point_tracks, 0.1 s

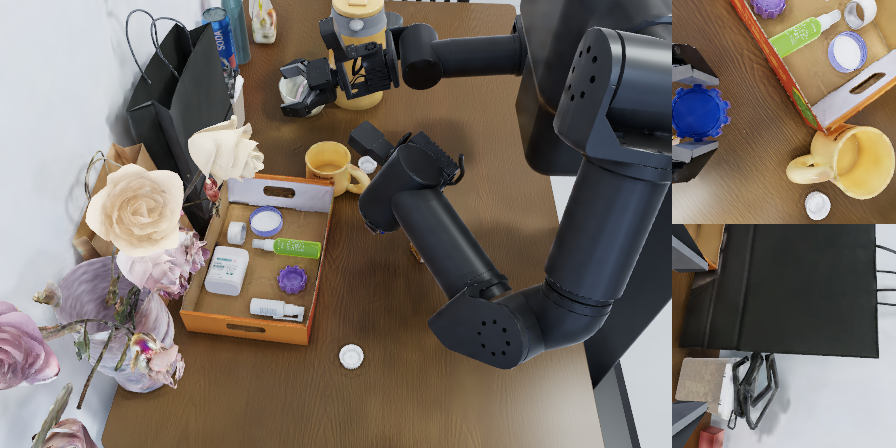R -123 -268 1203, -96 21 17, -7 -80 59, 107. L 87 -12 1091, -25 41 88, 66 -59 46, 54. Camera 950, -1 -61 -79
0: (332.2, 78.8, 1.182)
1: (276.2, 114.7, 1.165)
2: (275.9, 73.5, 1.240)
10: (405.6, 188.1, 0.985)
11: (394.8, 206.2, 1.108)
12: (370.3, 229.6, 1.074)

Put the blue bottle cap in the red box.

10: (392.7, 186.7, 0.966)
11: (377.5, 208.4, 1.083)
12: (361.1, 227.4, 1.057)
